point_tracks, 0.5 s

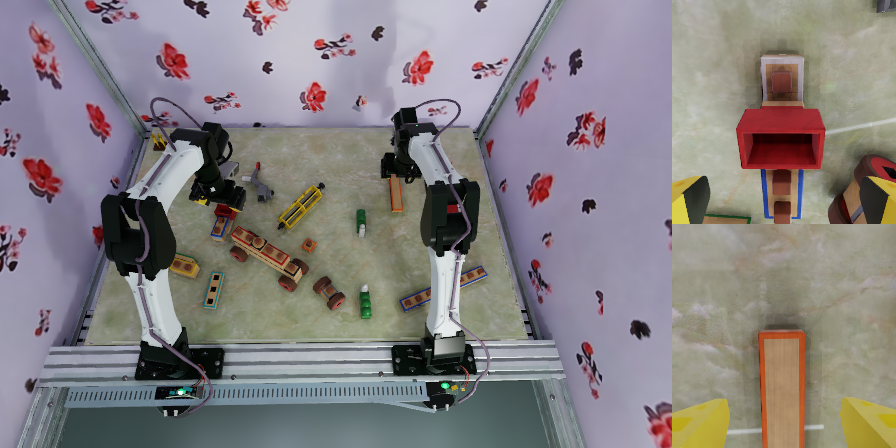R 186 -145 1055, 0 25 97, 100 0 0, 57. L -309 -53 958, -4 49 87, 98 19 -7, 78. Camera 912, 2 -48 -88
0: (406.2, 158.0, 0.939)
1: (385.4, 175.3, 1.055)
2: (411.2, 175.3, 1.055)
10: (209.6, 177.7, 0.853)
11: (239.1, 207.8, 0.954)
12: (204.5, 201.0, 0.961)

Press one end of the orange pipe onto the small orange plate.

0: (403.7, 163.8, 0.970)
1: (383.5, 179.9, 1.086)
2: (408.5, 180.0, 1.087)
10: (209.6, 177.7, 0.853)
11: (239.1, 207.9, 0.954)
12: (204.6, 201.0, 0.961)
